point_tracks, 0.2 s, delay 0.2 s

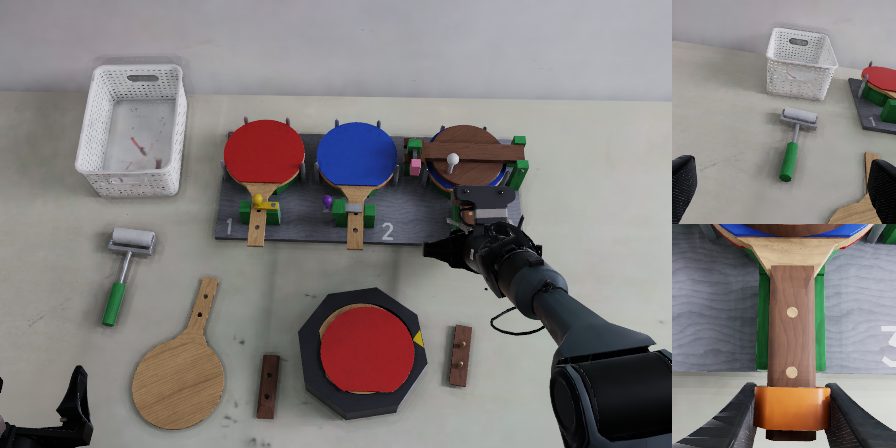R 204 31 989, 0 -7 100, 100 3 0, 36. L -355 188 779, -1 -71 70, 99 -9 -7, 100. Camera 946, 0 -46 -89
0: (490.6, 253.7, 0.869)
1: (453.5, 244.3, 0.989)
2: (490.5, 245.4, 0.989)
10: (0.8, 483.7, 0.695)
11: (84.4, 379.3, 0.774)
12: (-12.9, 386.8, 0.783)

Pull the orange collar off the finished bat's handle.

0: (492.8, 273.2, 0.856)
1: (466.9, 262.4, 0.976)
2: (480.4, 262.8, 0.976)
